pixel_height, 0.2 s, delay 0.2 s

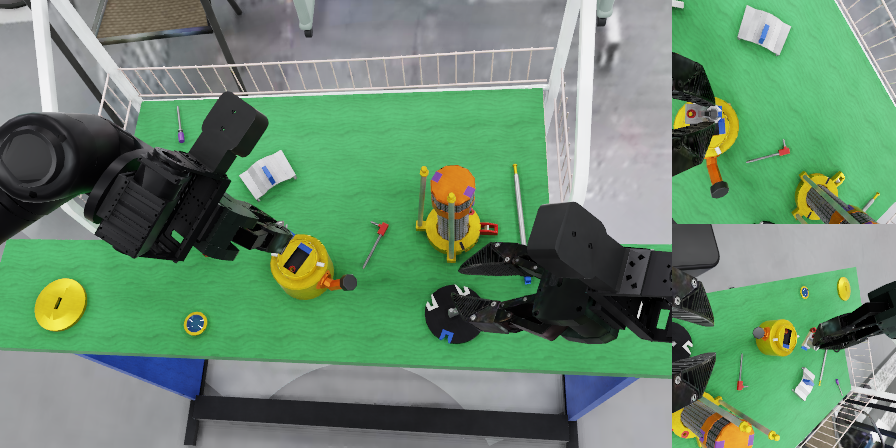R 26 681 215, -70 64 30, 38 -1 92, 27. L -198 732 316, 26 93 27, 76 -2 -65, 16. Camera 874, -15 91 39, 99 16 0

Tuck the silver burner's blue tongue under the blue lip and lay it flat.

R464285194500500500501 L284242126502495500484
